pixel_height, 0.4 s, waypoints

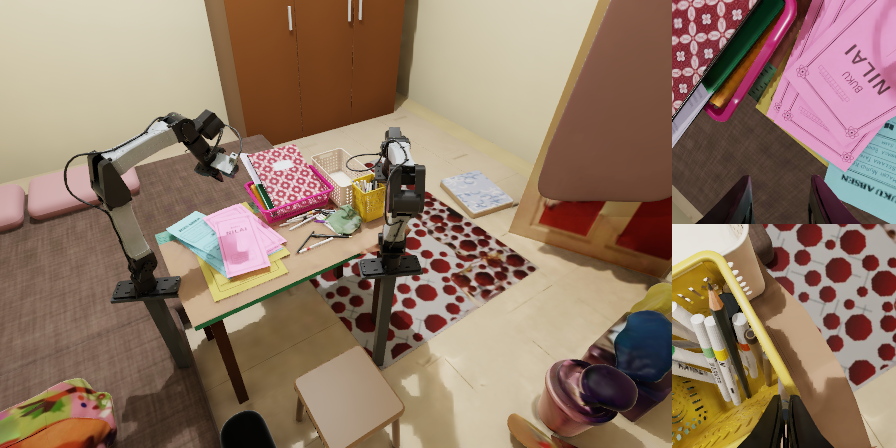R 181 790 1165, -4 88 48, 100 3 3, 5. L -384 697 1074, 22 91 35, -35 41 -84, 29. Camera 951, 0 65 76, 100 0 0

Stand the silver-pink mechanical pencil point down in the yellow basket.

R385183161500500501495 L222175255500500500501
